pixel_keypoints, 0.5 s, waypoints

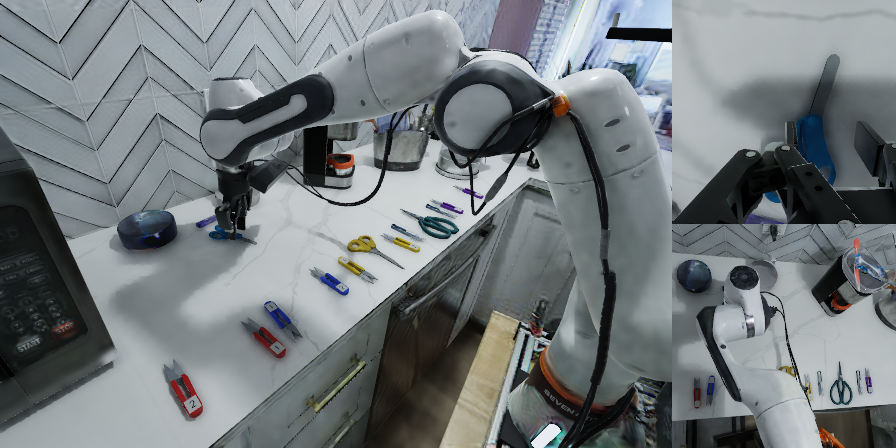R -243 17 795, -11 86 50, -20 48 -86, 47. Camera 478, 5 -84 -53

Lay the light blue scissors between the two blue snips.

R395448512409502518395526513
